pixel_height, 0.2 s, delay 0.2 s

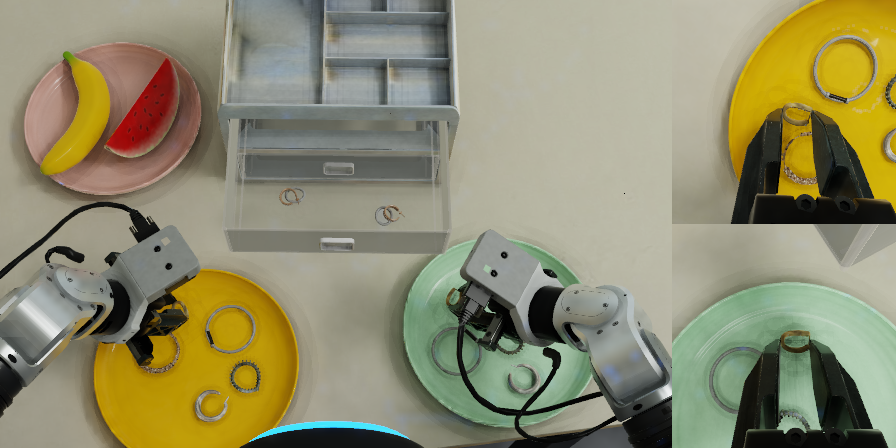R 123 833 287, -61 71 36, 51 0 86, 19. L -164 832 278, 40 88 27, 57 -1 -82, 19. Camera 874, 0 91 41, 100 0 0

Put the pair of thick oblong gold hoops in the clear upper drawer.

R466291066500499502492 L171299067501500499492
